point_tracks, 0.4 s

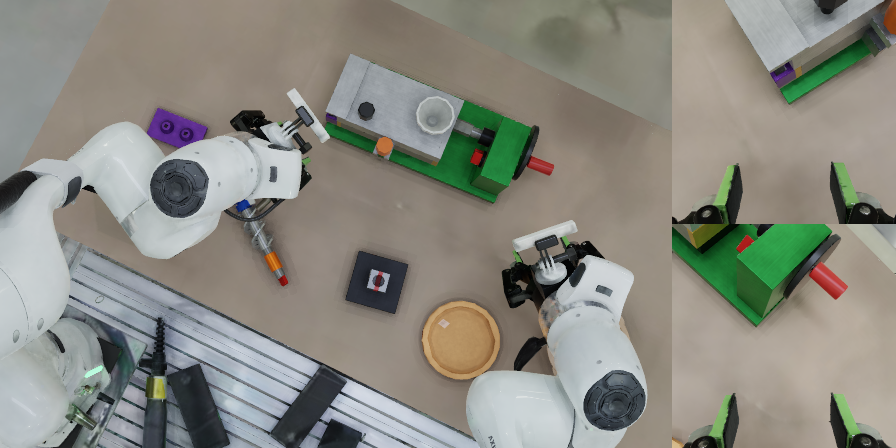R 298 37 1176, -1 -48 88, 92 -35 -18, 64. L -70 -120 1238, 33 -24 91, 60 80 -1, 63. Camera 1325, 0 -11 -99
0: (561.6, 295.1, 1.071)
1: (512.6, 259.2, 1.183)
2: (568.5, 239.4, 1.168)
10: (257.7, 158.4, 1.128)
11: (306.8, 167.2, 1.237)
12: (274.0, 123.8, 1.238)

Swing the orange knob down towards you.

0: (576.2, 273.9, 1.071)
1: (526.1, 244.3, 1.184)
2: (566.9, 220.0, 1.172)
10: (295.3, 159.8, 1.110)
11: (337.5, 160.8, 1.220)
12: (303.2, 129.9, 1.222)
